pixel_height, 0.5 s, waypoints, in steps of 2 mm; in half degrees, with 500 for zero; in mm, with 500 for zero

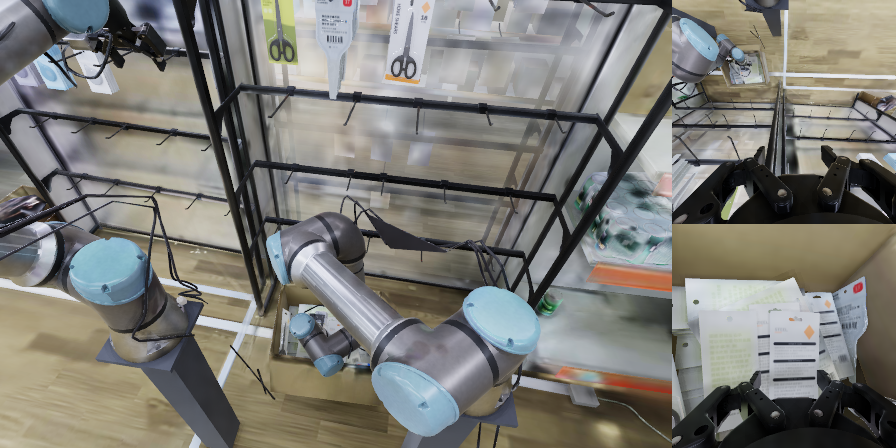R -18 1279 653, 28 93 23, 95 -23 -23, 88. L -403 308 786, 6 88 47, -99 -1 14, 87. Camera 1453, 0 70 71, 100 0 0

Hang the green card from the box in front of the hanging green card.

R308338087507493510499 L143066572500500500501
